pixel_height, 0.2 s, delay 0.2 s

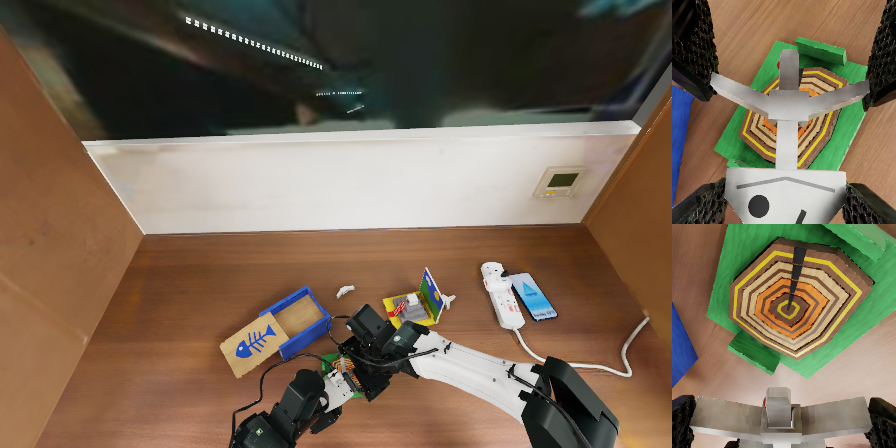R 14 786 273, -43 90 9, 53 33 -78, 77. L -36 790 241, 42 69 59, 54 33 -77, 51. Camera 882, -2 72 69, 100 3 0

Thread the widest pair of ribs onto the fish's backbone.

R351371098500500500489 L331386093501500500490
